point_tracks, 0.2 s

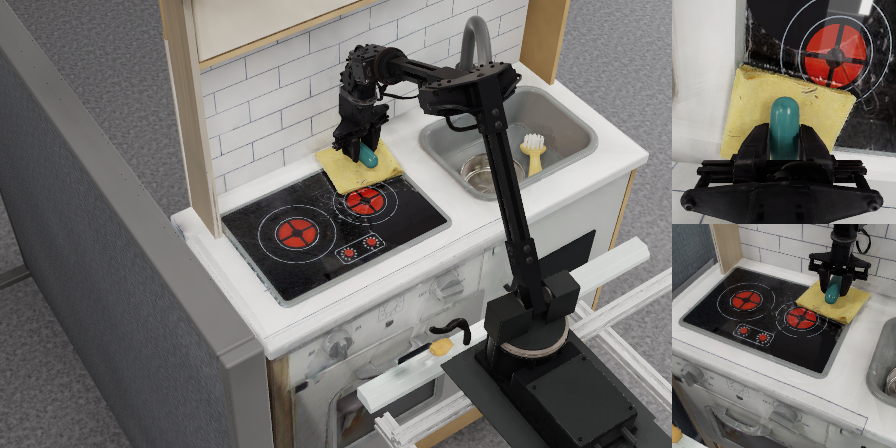R 35 -110 1474, -1 68 73, -76 47 -45, 22. Camera 1108, 0 -68 -73
0: (363.2, 83.2, 1.386)
1: (371.3, 141.8, 1.483)
2: (349.5, 154.6, 1.464)

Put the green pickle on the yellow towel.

0: (365.2, 92.8, 1.397)
1: (370.7, 151.2, 1.493)
2: (354.5, 160.9, 1.478)
